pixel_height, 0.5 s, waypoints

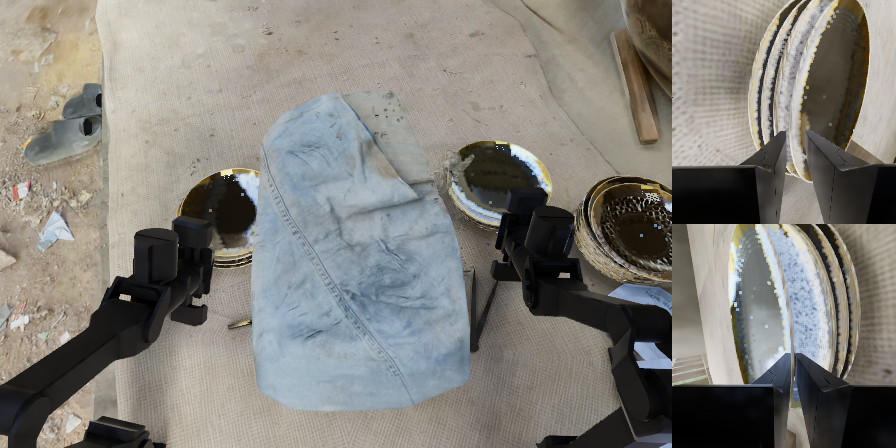R 340 746 439, 5 51 86, 1 86 -51, 2. L -218 742 347, 20 67 72, 14 -74 66, 13. Camera 823, 1 87 49, 100 -1 0

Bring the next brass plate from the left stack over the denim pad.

R506217077500500500498 L213254071500500500501
